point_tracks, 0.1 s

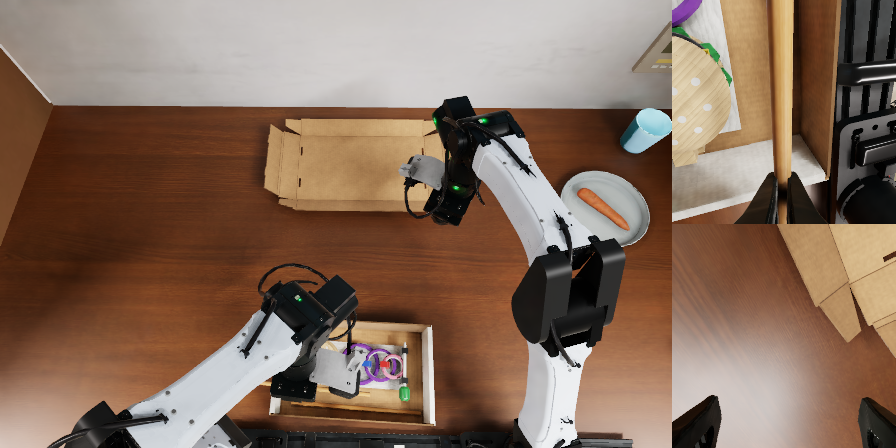R 214 -35 840, 2 37 93, 48 -82 31, 69. L -62 265 717, -5 65 76, -10 75 -65, 6. Camera 868, -1 -42 -91
0: (461.7, 176.8, 0.728)
1: (437.2, 224.8, 0.826)
2: (455.6, 187.9, 0.854)
10: (296.6, 353.8, 0.626)
11: (296.9, 392.5, 0.709)
12: (299.5, 376.7, 0.726)

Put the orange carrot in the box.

0: (479.8, 163.9, 0.726)
1: (452.7, 210.0, 0.828)
2: (471.2, 174.6, 0.851)
10: (323.0, 358.5, 0.627)
11: (322.9, 395.1, 0.711)
12: (323.9, 382.9, 0.724)
